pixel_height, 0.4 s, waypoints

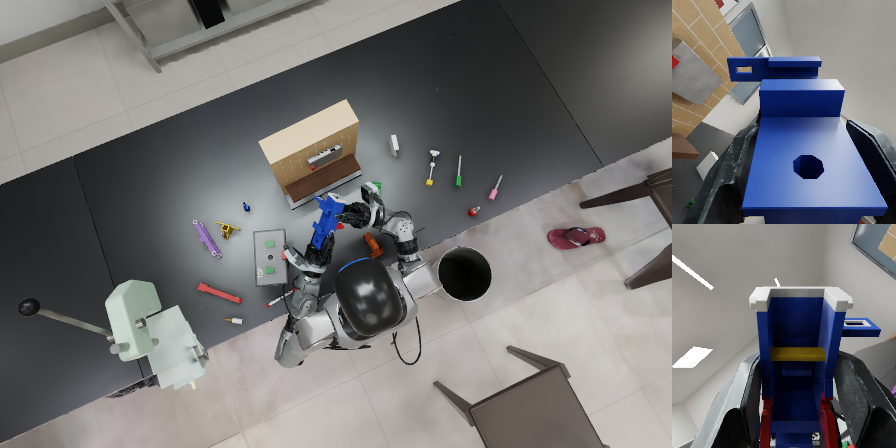R -11 957 244, -82 -57 -2, -46 64 61, 41. L -30 979 202, 32 -54 78, 46 -63 -62, 52. Camera 1189, -1 98 22, 100 1 0

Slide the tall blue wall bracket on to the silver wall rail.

R342192264515540468488 L323241191499500500501
